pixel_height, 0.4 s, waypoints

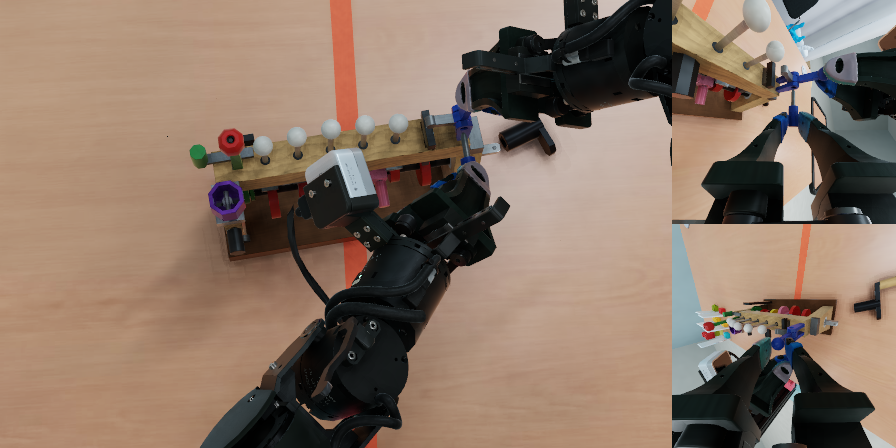R 105 727 324, -61 78 14, 79 59 15, 14. L 98 765 271, 46 38 80, 53 -84 9, 10. Camera 918, 0 95 30, 100 0 0

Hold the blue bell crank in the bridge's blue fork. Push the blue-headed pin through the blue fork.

R479094191501500499486 L468178155501500499490
